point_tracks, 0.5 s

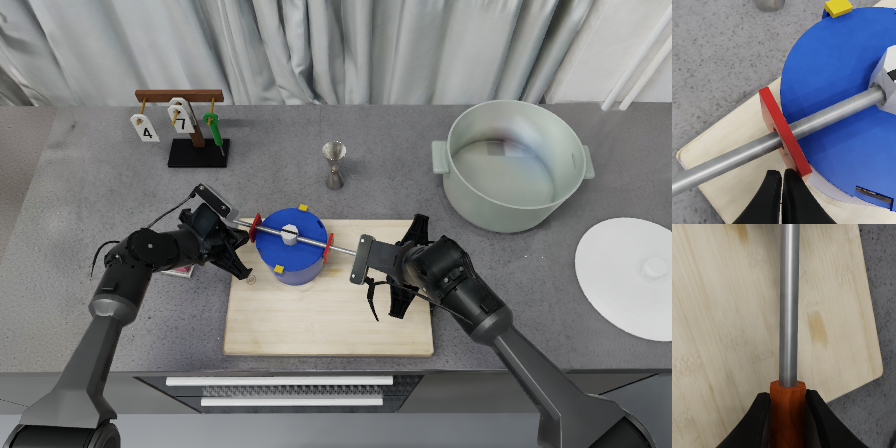R 104 70 807, -10 7 99, 27 -96 10, 16. L -165 23 845, 49 -9 87, 71 61 -34, 0. Camera 870, -1 -48 -87
0: (416.4, 266.3, 0.688)
1: (394.6, 275.4, 0.806)
2: (400.0, 254.9, 0.809)
10: (191.7, 246.1, 0.741)
11: (246.3, 240.7, 0.841)
12: (238.9, 233.7, 0.848)

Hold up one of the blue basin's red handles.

0: (394.9, 259.9, 0.690)
1: (376.7, 265.6, 0.808)
2: (379.8, 254.2, 0.810)
10: (191.7, 246.1, 0.741)
11: (246.3, 240.8, 0.841)
12: (239.0, 233.7, 0.848)
